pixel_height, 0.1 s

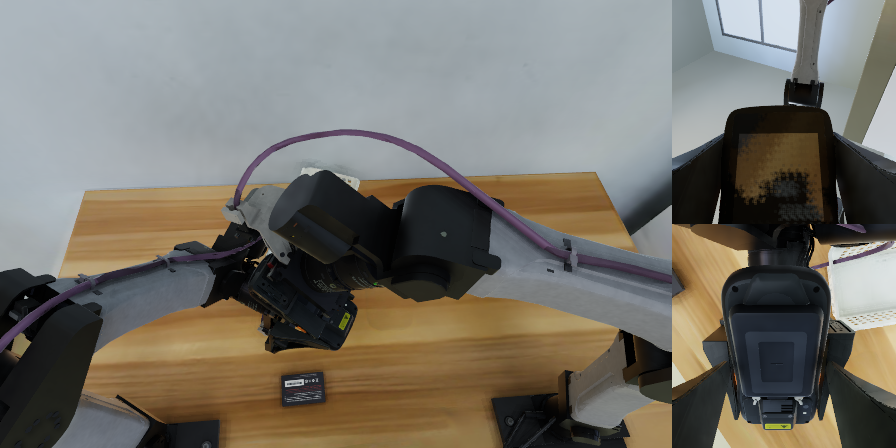R -25 494 202, -57 79 25, 43 3 90, 73. L 17 545 180, 90 11 -43, 43 2 90, 75. Camera 742, 3 85 53, 100 -4 0

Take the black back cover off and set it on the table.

R302291247500500500460 L333320196500500500459
